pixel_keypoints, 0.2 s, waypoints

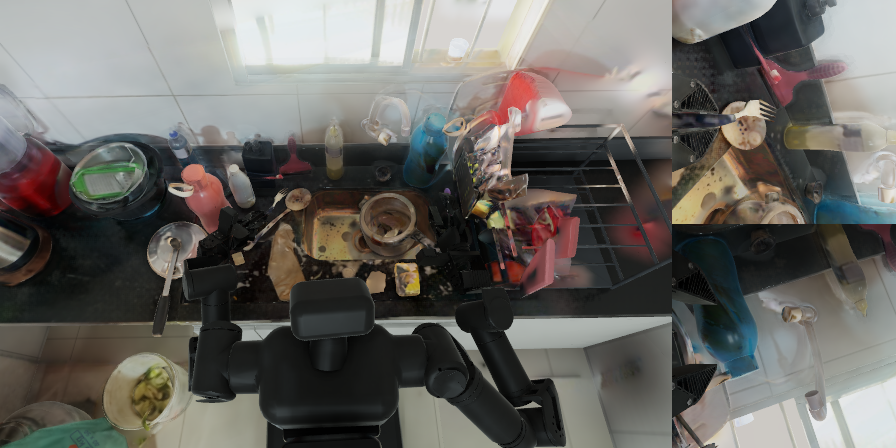R 292 -67 1068, -18 -82 54, 32 -57 -76, 56. L -236 -24 1217, 50 -45 75, 82 53 -23, 15. Camera 1185, 0 -46 -89

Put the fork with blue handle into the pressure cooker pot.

R617518501597475497608453503 L418484489447460485442454480
